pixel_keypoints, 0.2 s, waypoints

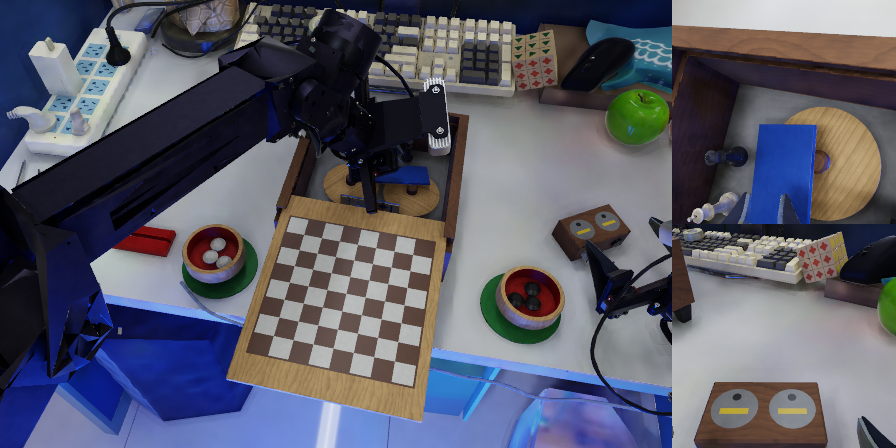R 340 16 662, -34 -66 67, 94 -29 19, 87. L 74 -81 687, 56 19 81, 5 97 -26, 13. Camera 605, 0 -58 -82

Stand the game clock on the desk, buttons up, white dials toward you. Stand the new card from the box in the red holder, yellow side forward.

R860637500746542499826500501 L497334473557412471555368475
